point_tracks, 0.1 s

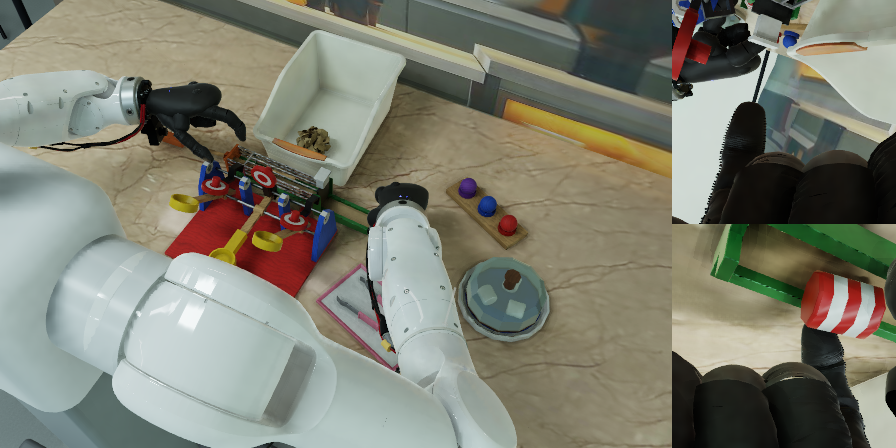R 83 1 1160, -36 35 86, -52 69 -50, 34, tips -30 -121 196, -22 -166 190, -18 -125 116, -7 -127 104, 11 -118 94. L -188 -132 1116, 57 82 0, 82 -57 9, 51, tips -24 122 213, -18 178 196, -20 130 109, -8 128 98, 9 125 91. Camera 964, 0 -59 -81
0: (414.4, 198.5, 1.057)
1: (390.4, 214.1, 1.174)
2: (375.6, 235.4, 1.147)
3: (-0.030, -0.121, 0.196)
4: (-0.022, -0.166, 0.190)
5: (-0.018, -0.125, 0.116)
6: (-0.007, -0.127, 0.104)
7: (0.011, -0.118, 0.094)
10: (185.3, 88.6, 1.116)
11: (242.8, 134.9, 1.119)
12: (208.3, 158.1, 1.113)
13: (-0.024, 0.122, 0.213)
14: (-0.018, 0.178, 0.196)
15: (-0.020, 0.130, 0.109)
16: (-0.008, 0.128, 0.098)
17: (0.009, 0.125, 0.091)

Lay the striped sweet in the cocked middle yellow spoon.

0: (414.6, 198.3, 1.058)
1: (386.9, 219.2, 1.168)
2: (379.5, 229.9, 1.155)
3: (-0.025, -0.126, 0.194)
4: (-0.017, -0.159, 0.187)
10: (185.3, 88.7, 1.115)
11: (243.3, 134.6, 1.119)
12: (207.9, 158.5, 1.113)
13: (-0.023, 0.122, 0.213)
14: (-0.017, 0.177, 0.196)
